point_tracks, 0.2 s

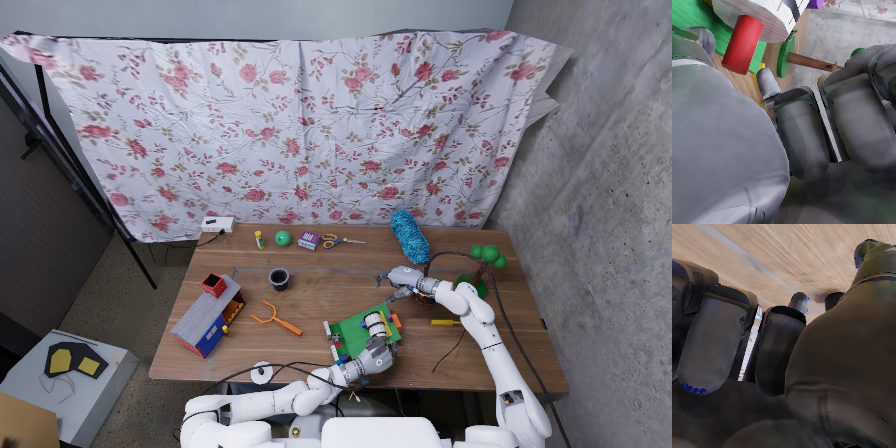R 168 246 1212, -39 62 68, 32 78 -54, 48, tips -62 -139 231, -59 -197 231, -26 -142 131, -7 -150 124, 12 -154 121. L 169 423 1192, 20 -25 95, 81 -51 -30, 39, tips -56 141 228, -56 190 228, -20 146 129, -1 149 124, 18 153 119. Camera 1251, 0 -66 -75
0: (400.5, 275.4, 1.130)
1: (379.5, 284.6, 1.230)
2: (387.0, 301.5, 1.194)
3: (-0.062, -0.139, 0.231)
4: (-0.059, -0.197, 0.231)
5: (-0.026, -0.142, 0.131)
6: (-0.007, -0.150, 0.124)
7: (0.012, -0.154, 0.121)
10: (381.9, 366.8, 1.078)
11: (391.4, 341.3, 1.183)
12: (377.1, 348.1, 1.201)
13: (-0.056, 0.141, 0.228)
14: (-0.056, 0.190, 0.228)
15: (-0.020, 0.146, 0.129)
16: (-0.001, 0.149, 0.124)
17: (0.018, 0.153, 0.119)

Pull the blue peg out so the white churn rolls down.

0: (405.0, 281.6, 1.137)
1: (383.8, 292.2, 1.232)
2: (390.6, 307.5, 1.197)
3: (-0.061, -0.142, 0.231)
4: (-0.059, -0.196, 0.231)
10: (381.5, 367.4, 1.055)
11: (391.4, 341.3, 1.161)
12: (376.2, 348.7, 1.179)
